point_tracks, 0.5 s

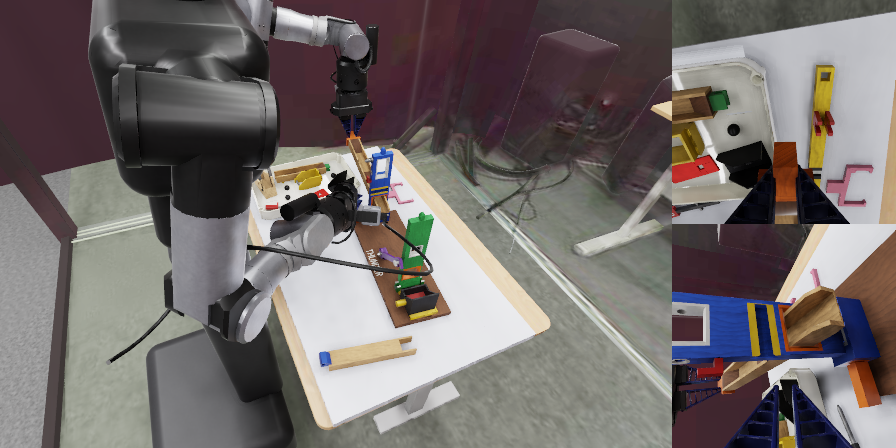R 64 -67 1027, 52 -30 80, -2 93 36, 12. L 49 -277 1214, 1 72 69, 96 -19 18, 16. Camera 821, 0 -69 -72
0: (336.4, 211.1, 0.932)
1: (360.4, 192.9, 1.022)
2: (359.8, 204.5, 1.033)
10: (352.6, 98.8, 1.131)
11: (357.3, 134.3, 1.217)
12: (346.3, 136.0, 1.211)

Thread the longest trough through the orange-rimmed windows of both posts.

0: (336.4, 211.0, 0.931)
1: (360.4, 192.9, 1.022)
2: (359.9, 204.4, 1.033)
10: (353.8, 101.7, 1.124)
11: (356.0, 137.7, 1.208)
12: (349.8, 138.7, 1.205)
